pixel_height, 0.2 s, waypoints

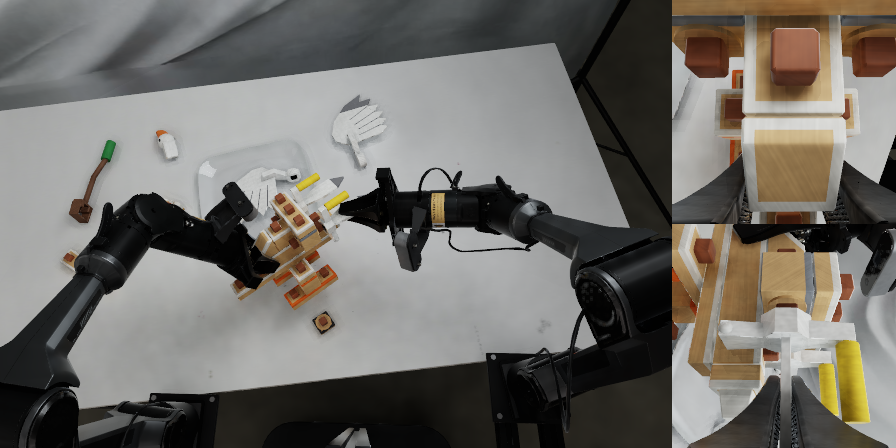R -16 648 303, -97 23 12, -19 -94 29, 4. L -152 687 239, 57 82 4, 55 -34 -76, 31. Camera 840, -5 92 40, 100 6 0

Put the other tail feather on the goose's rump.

R348208193502501499496 L267259153500500500469
